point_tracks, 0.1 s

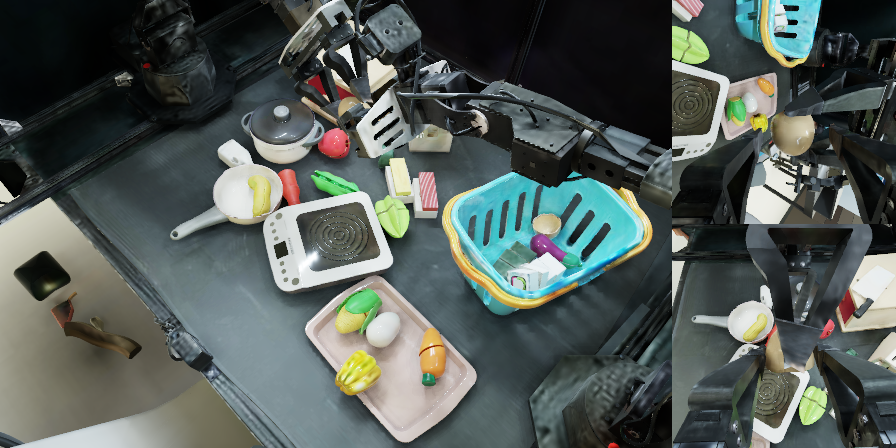R 26 -142 724, -58 -17 80, 71 -58 40, 38. L 20 -151 724, 59 80 11, 40 -17 -90, 59. Camera 772, -1 -58 -82
0: (421.7, 114.4, 0.628)
1: (340.1, 125.0, 0.713)
2: (371.8, 102.2, 0.736)
10: (295.5, 28.4, 0.711)
11: (365.8, 94.8, 0.688)
12: (339.3, 117.2, 0.760)

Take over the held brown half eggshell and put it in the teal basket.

0: (427.2, 115.9, 0.624)
1: (346.8, 126.1, 0.711)
2: (374.8, 106.0, 0.731)
10: (291.2, 21.5, 0.709)
11: (361.5, 87.9, 0.687)
12: (335.1, 111.0, 0.759)
